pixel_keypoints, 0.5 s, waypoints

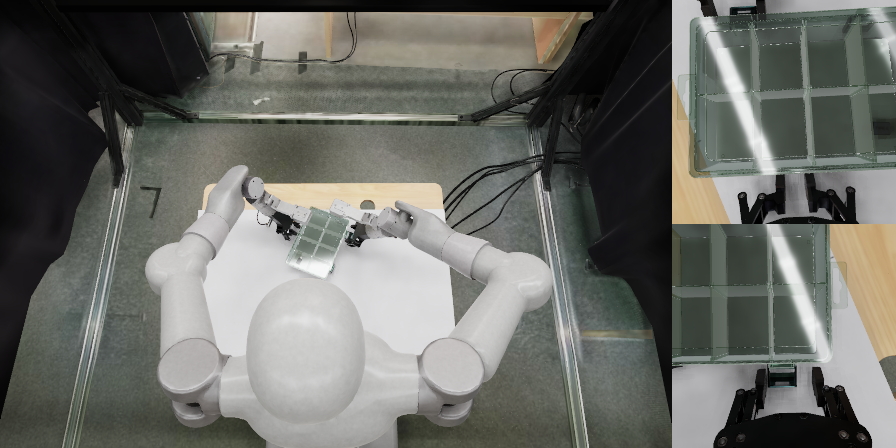R 51 31 1406, -42 12 90, 36 -89 29, 43. L -127 16 1426, 47 46 76, -37 88 -30, 18. Camera 1374, -1 -33 -94

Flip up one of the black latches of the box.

R549529537513536510521506512 L437480499455518499462498501
